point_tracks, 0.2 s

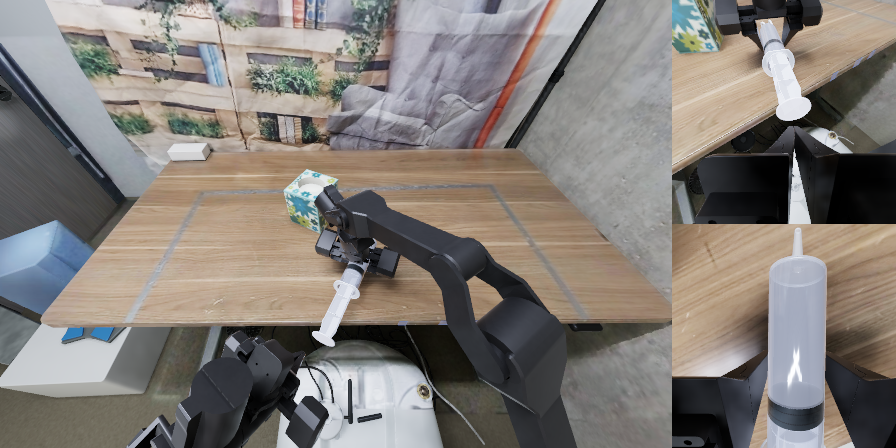R 56 97 613, 14 45 88, 92 28 -29, 43. L -64 233 423, 48 -9 87, 81 43 -40, 0. Camera 554, -1 -68 -73
0: (355.0, 244.5, 0.508)
1: (346.8, 258.5, 0.622)
2: (370.3, 266.6, 0.604)
10: (243.1, 410.9, 0.318)
11: (303.6, 361.8, 0.419)
12: (294.9, 354.4, 0.427)

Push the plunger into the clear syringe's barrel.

0: (354.9, 248.1, 0.518)
1: (354.5, 264.0, 0.627)
2: (361.8, 266.6, 0.621)
10: (250.3, 410.4, 0.327)
11: (308.1, 362.7, 0.427)
12: (299.6, 355.3, 0.436)
